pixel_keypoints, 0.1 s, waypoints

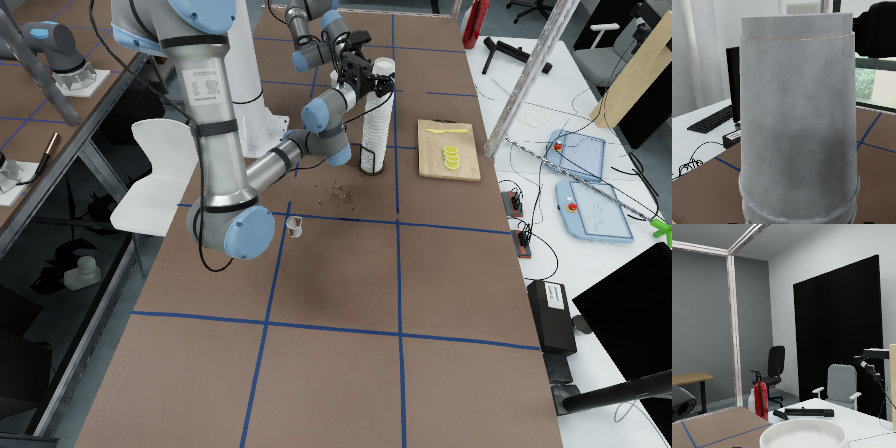R 139 -469 1034, 64 -62 45, 76 58 -28, 87. L 124 -436 1154, 46 88 -14, -87 40 -29, 82. Camera 1010, 2 -57 -82

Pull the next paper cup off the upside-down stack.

R524292505533254507563280504 L521266499526316500549303498
